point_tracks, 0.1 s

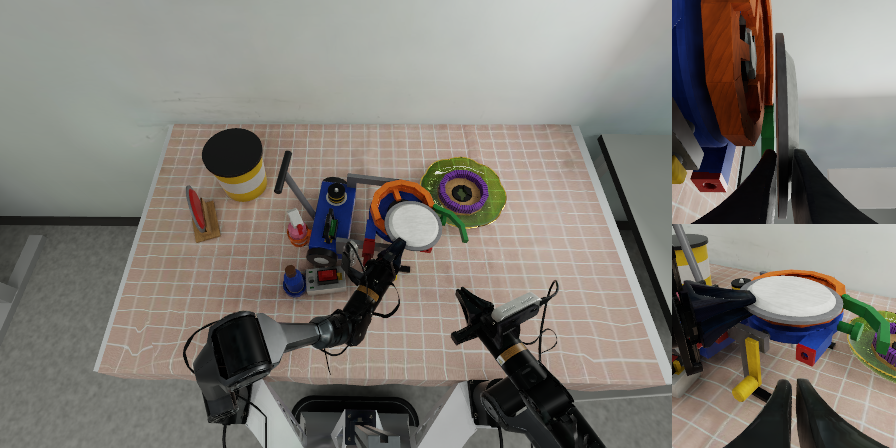R 260 145 747, -39 -64 66, 91 -39 16, 3. L 145 49 829, 57 -72 41, 1 -48 -87, 7. Camera 947, -2 -47 -88
0: (503.6, 344.8, 0.667)
1: (458.0, 297.0, 0.745)
2: (467.5, 292.3, 0.749)
10: (372.1, 287.2, 0.780)
11: (400.9, 243.0, 0.817)
12: (398.9, 248.2, 0.841)

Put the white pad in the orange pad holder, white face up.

0: (495.1, 340.0, 0.671)
1: (447.4, 294.5, 0.745)
2: (456.7, 288.1, 0.747)
10: (370.4, 288.9, 0.794)
11: (398.7, 246.0, 0.833)
12: (397.4, 249.7, 0.851)
